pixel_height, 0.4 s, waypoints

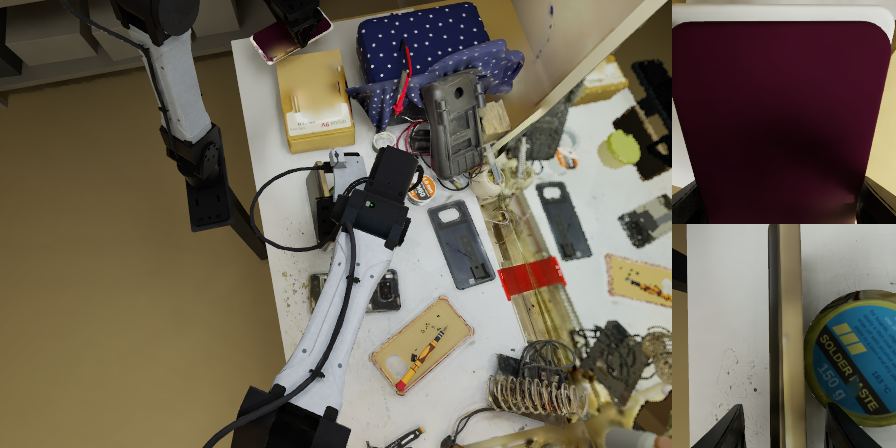R -12 659 211, -36 86 37, 93 31 20, 39. L -85 641 581, -3 100 -4, 59 -1 -81, 73. Camera 743, 0 96 28, 100 0 0

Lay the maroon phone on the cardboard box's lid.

R335209099502500500501 L296043107503453500486
